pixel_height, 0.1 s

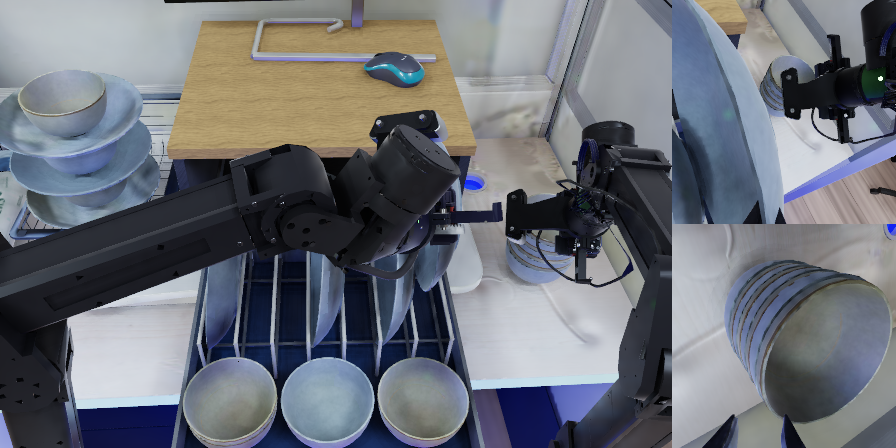R 348 626 618, 8 87 48, 12 -49 86, 22. L 119 438 464, 54 52 67, 84 -39 -37, 3. Camera 741, 1 70 71, 100 -1 0

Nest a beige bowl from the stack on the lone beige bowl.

R560239092504499501499 L436237261500500491497
